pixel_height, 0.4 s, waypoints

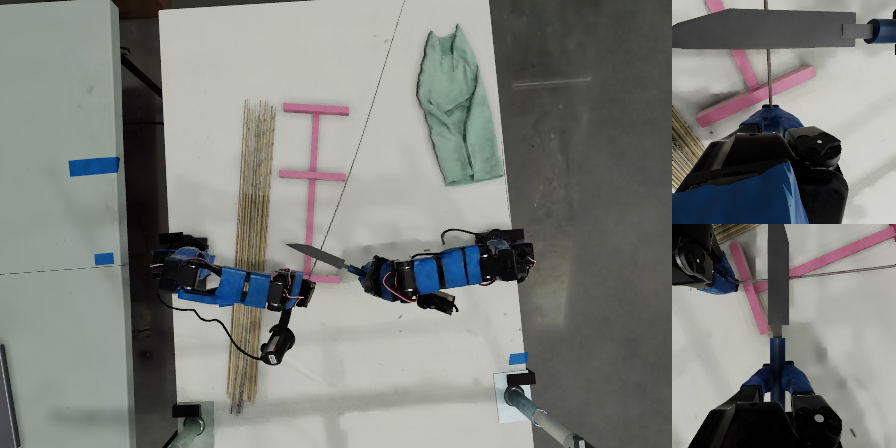R 69 705 -52, -29 96 -3, 39 15 91, 15. L -41 738 -86, 25 97 -4, 88 -25 -40, 2. Camera 809, 1 100 6, 100 -1 0

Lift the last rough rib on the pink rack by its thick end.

R358277102500498500485 L312287073500500500498
